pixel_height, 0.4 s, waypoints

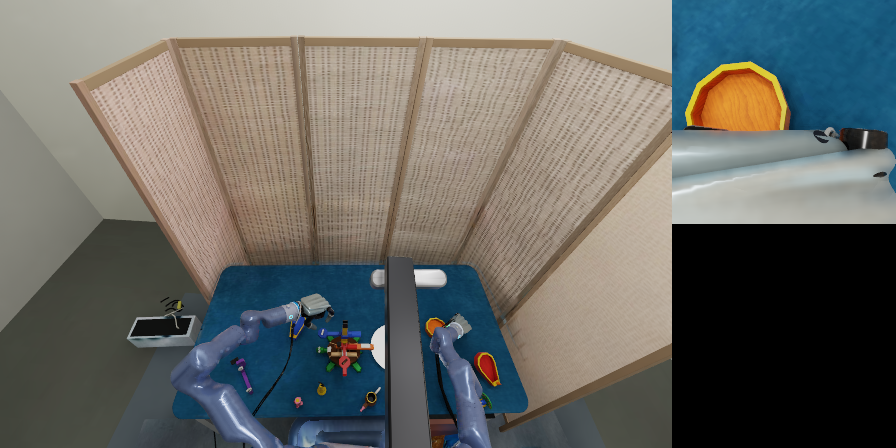R 507 1281 593, -46 83 31, 74 16 65, 3, tips -30 91 125, -28 118 126, -28 83 92, -42 84 79, -72 97 93. L -58 1036 489, 21 88 -42, 79 9 60, 42, tips 18 77 125, 15 140 128, 15 85 84, 29 85 71, 58 99 87. Camera 1302, 0 72 70, 100 0 0

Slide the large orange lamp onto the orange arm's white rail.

R447327021499500499497 L320324266500500500506t500500500i500499500l500500500
